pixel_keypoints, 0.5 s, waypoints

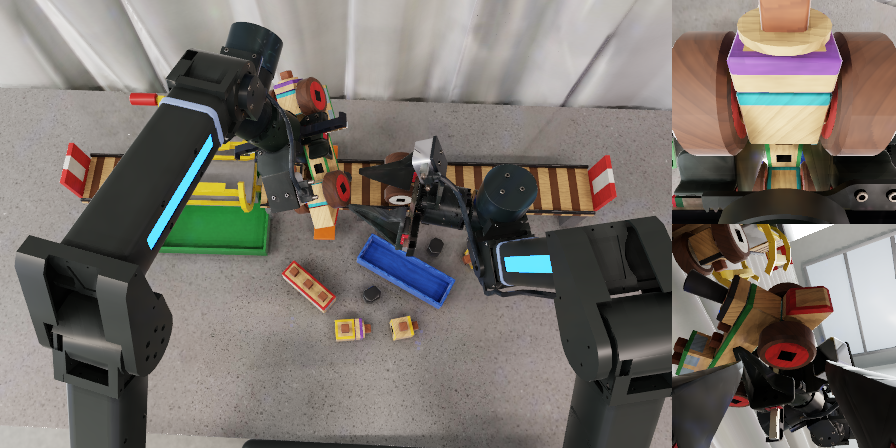R 36 -46 681, -97 -20 12, -23 76 -60, 66. L -26 -99 711, 50 20 84, 87 -14 -48, 31. Camera 845, -1 -33 -94

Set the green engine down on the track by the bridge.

R642466469555417480546492476 L443352545507374535496378518
